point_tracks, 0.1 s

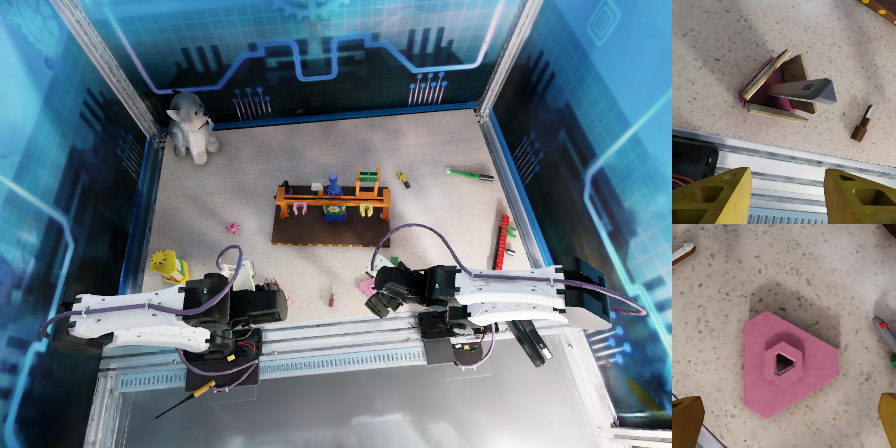R 123 170 961, -36 11 93, 65 -69 33, 87. L -166 176 837, 15 7 99, 90 -43 -10, 34. Camera 982, -2 -47 -89
0: (407.1, 290.9, 0.850)
1: (370.1, 303.4, 0.943)
2: (394.5, 273.5, 0.979)
10: (242.9, 308.6, 0.718)
11: (274.1, 295.6, 0.834)
12: (253.6, 305.1, 0.840)

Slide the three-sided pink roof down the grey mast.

0: (407.4, 291.0, 0.851)
1: (370.8, 303.3, 0.945)
2: (395.3, 273.1, 0.980)
10: (242.9, 308.6, 0.718)
11: (274.2, 295.5, 0.834)
12: (253.4, 305.1, 0.840)
